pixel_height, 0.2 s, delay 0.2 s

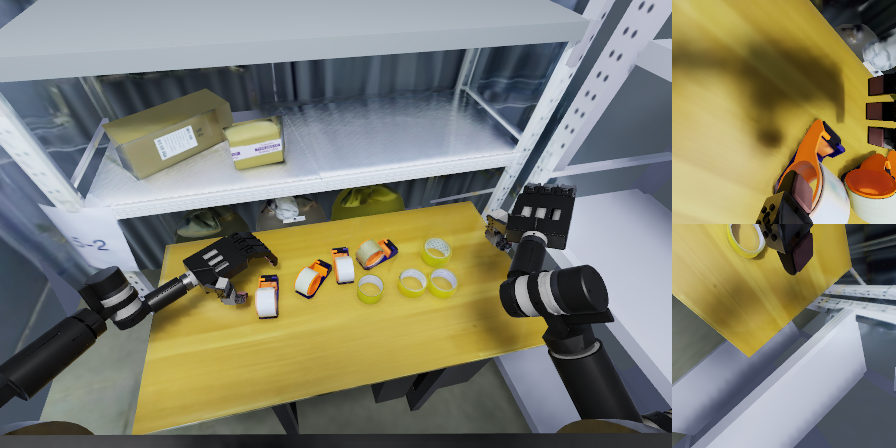R 475 622 515, -18 61 78, 98 6 18, 117, tips -38 84 167, 69 210 227, 66 238 202, 64 257 170. L -259 843 506, 86 48 -17, -1 -32 -95, 105, tips -32 -93 162, 27 -206 205, 21 -231 180, 19 -248 148. Base. Camera 932, 1 75 67, 100 -1 0

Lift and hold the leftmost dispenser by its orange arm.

R520237310t500500500i500500500m500500500r499500500 L248288067500500500499i500500500m500500500r500500500 B500500500
